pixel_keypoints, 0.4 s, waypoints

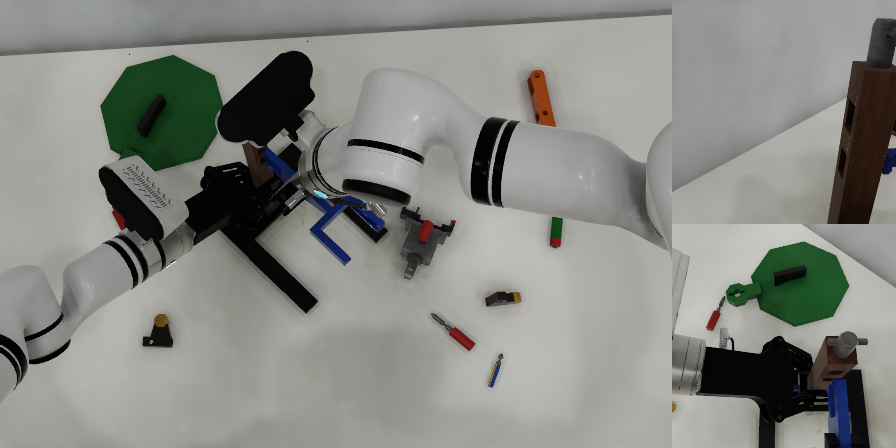R -41 -45 912, -24 4 97, 70 -69 20, 8. L -90 -57 1020, 61 -45 65, 72 67 -20, 20. Camera 1038, 0 -29 -96

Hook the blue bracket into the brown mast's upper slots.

R480415499450442500463424498 L357496499433438502422422498
